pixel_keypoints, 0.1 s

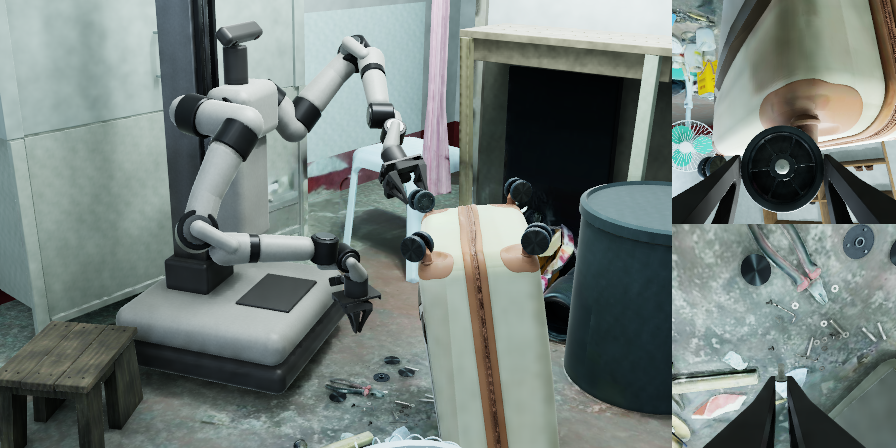R 50 247 1858, 2 94 35, 90 -18 41, 7. L 184 -64 1796, 38 79 -47, 92 -26 30, 50. Camera 1081, 0 -94 -34

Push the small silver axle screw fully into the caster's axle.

R521576496519646497527643495 L559400501592453499567465502
